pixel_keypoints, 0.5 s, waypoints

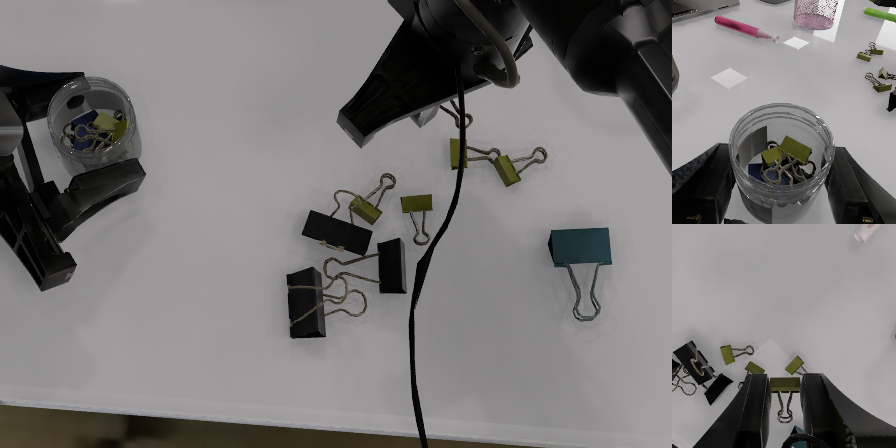R 61 -81 842, -9 28 96, 74 -62 25, 17. L -149 -54 888, 76 -29 57, 52 81 -28, 49. Camera 853, 5 -33 -94

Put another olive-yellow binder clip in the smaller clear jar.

R474199480392321478412249477 L109450500284431501235309499
